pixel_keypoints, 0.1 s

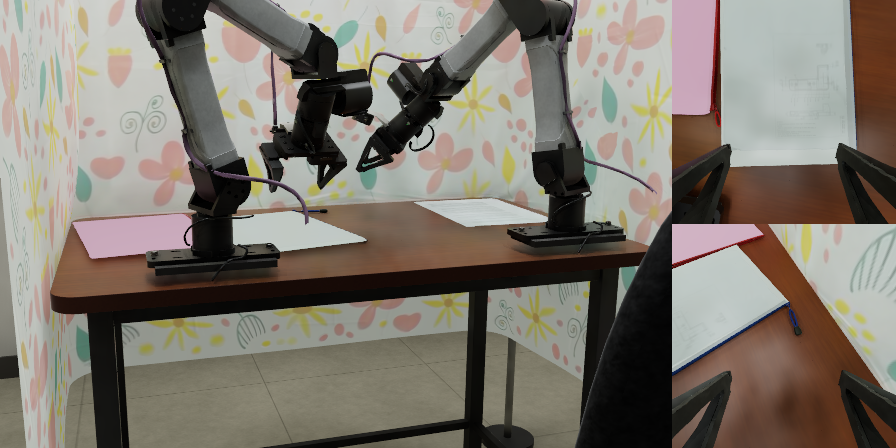R 62 -131 1539, -71 64 30, 17 -26 95, 89. L -69 -72 1282, -22 78 59, 89 -9 44, 88. Camera 299, 0 -98 -20

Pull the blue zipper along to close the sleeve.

R569353501524418498531403502 L475354500490437501432443499
